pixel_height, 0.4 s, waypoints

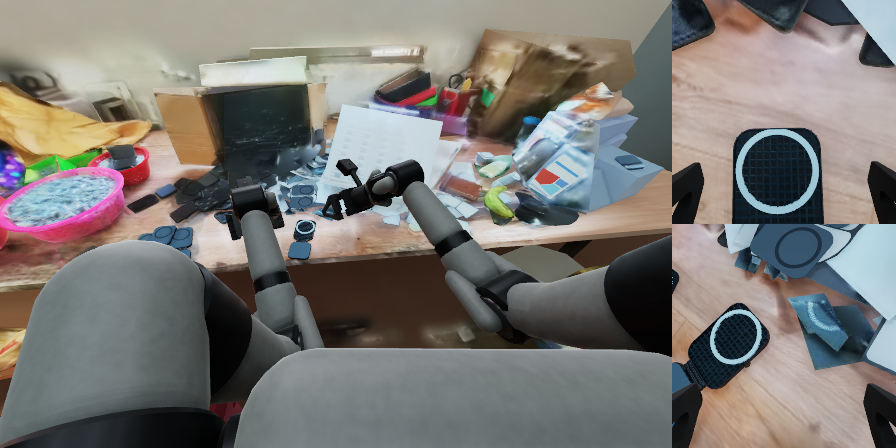R 3 484 534, -63 69 35, 69 29 67, 89. L -222 518 500, -22 81 54, 93 0 37, 90. Base. Camera 562, 0 72 70, 100 0 0

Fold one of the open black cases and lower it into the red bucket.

R337209078500500500500 L258234013499499500499 B500500500
